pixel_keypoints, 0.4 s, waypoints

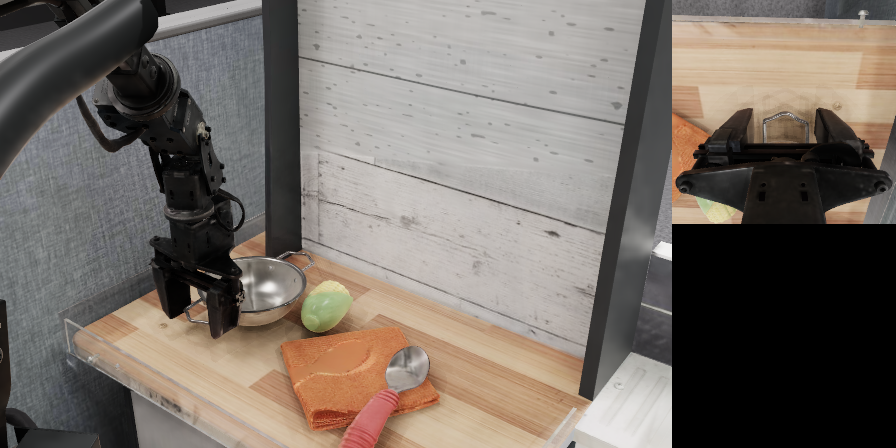R -117 73 672, 1 89 45, -80 -26 54, 51. Camera 403, 0 -89 -45

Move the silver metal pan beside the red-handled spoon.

R352432498380638510347614486
